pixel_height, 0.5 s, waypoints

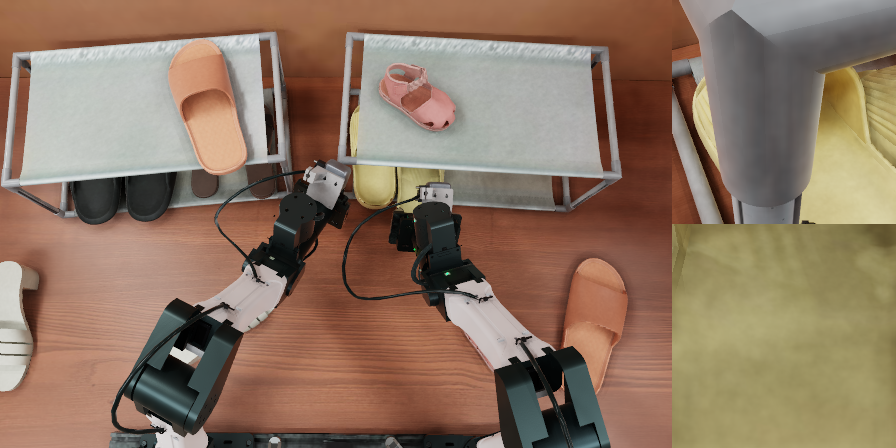R 161 905 281, -2 71 71, 100 7 -4, 79. L 9 844 340, 46 31 83, 87 0 -49, 12. Camera 969, 0 96 28, 100 0 0

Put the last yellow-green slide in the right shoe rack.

R423202042507501493485 L341175125500499500488
